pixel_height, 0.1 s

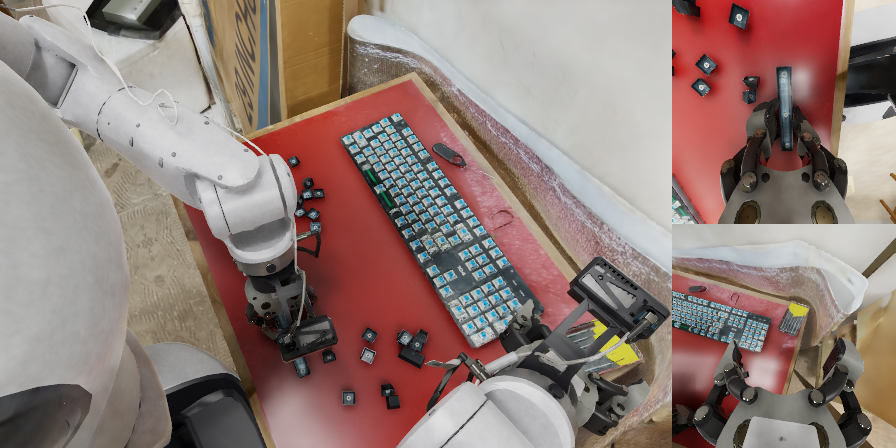R 255 515 152, 64 56 53, 65 -2 -76, 121. L -67 695 221, 15 91 -39, -93 0 -36, 18. Camera 713, 0 86 51, 100 0 0

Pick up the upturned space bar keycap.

L294335044499492499482
